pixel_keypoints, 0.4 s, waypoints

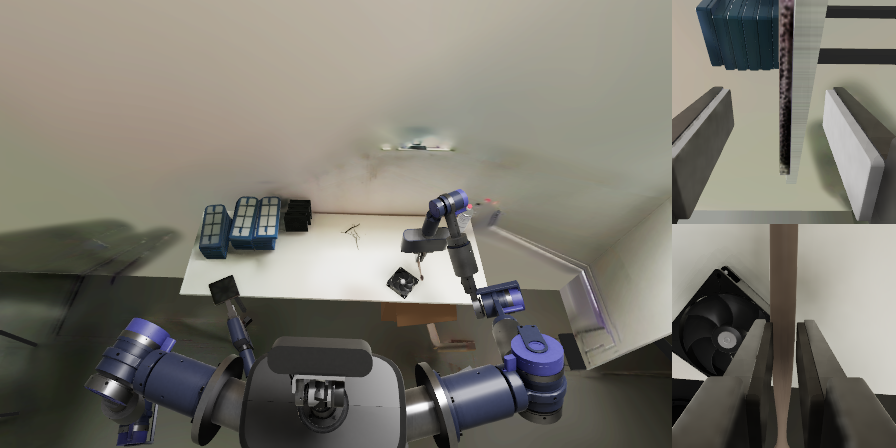R 306 127 1349, 2 56 83, 100 -5 2, 10. L -398 310 1381, -43 -74 52, 2 56 83, 40. Camera 1322, -1 -56 -83

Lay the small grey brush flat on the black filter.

R588526500580552500585551500 L403659508396622511392611504
